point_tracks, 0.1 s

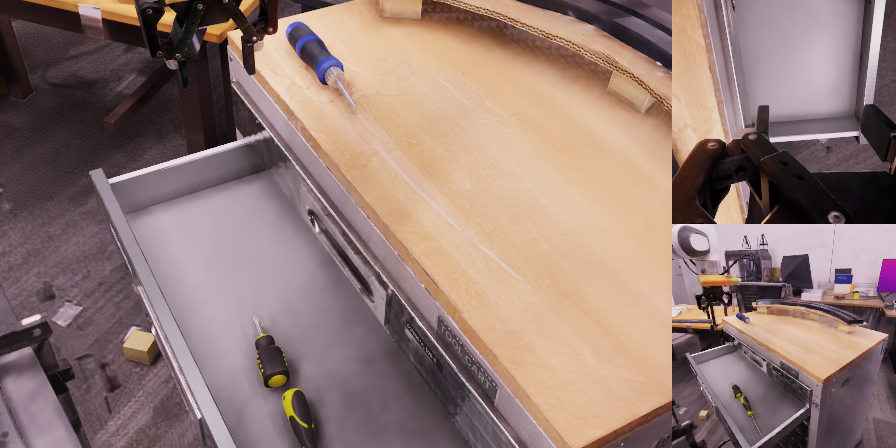R -126 -160 847, 0 72 69, -92 27 -29, 68. Camera 539, 0 -73 -68
0: (204.2, -33.5, 0.764)
1: (256.4, 64.4, 0.860)
2: (176.5, 82.7, 0.835)

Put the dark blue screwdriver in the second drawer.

0: (244.3, -45.0, 0.803)
1: (289.7, 50.9, 0.897)
2: (214.9, 68.1, 0.871)
